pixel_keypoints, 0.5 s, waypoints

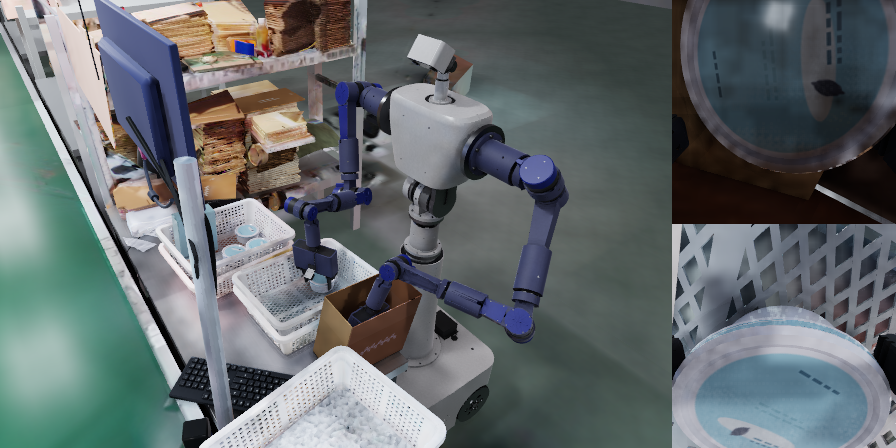R -62 198 1693, 6 82 57, -86 -24 44, 82. L 51 365 1469, -32 83 45, 58 -20 79, 82. Camera 1188, 0 -83 -56

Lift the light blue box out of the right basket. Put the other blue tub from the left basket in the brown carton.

R469512468485563468458549469 L542598463543636466520657472
